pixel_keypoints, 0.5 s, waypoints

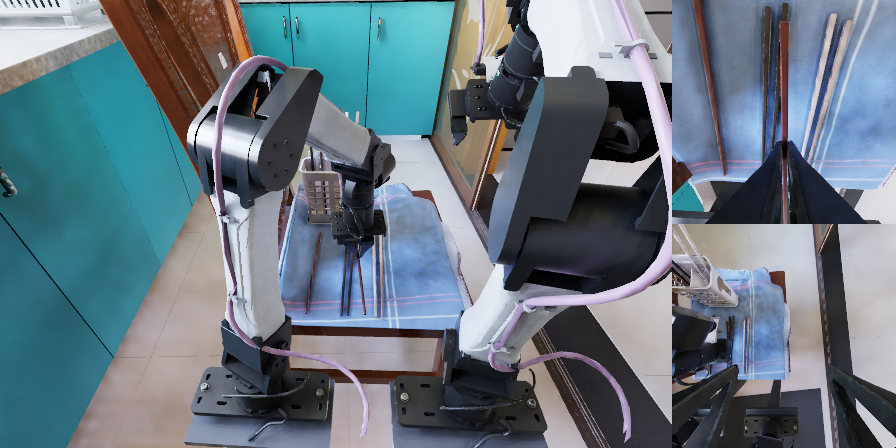R 236 -135 535, 7 39 92, 100 0 -8, 90. L 46 59 719, 4 72 69, 100 -6 0, 5. Camera 556, -4 -79 -62

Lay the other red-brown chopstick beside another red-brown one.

R682282500 L480467540489529535481529537
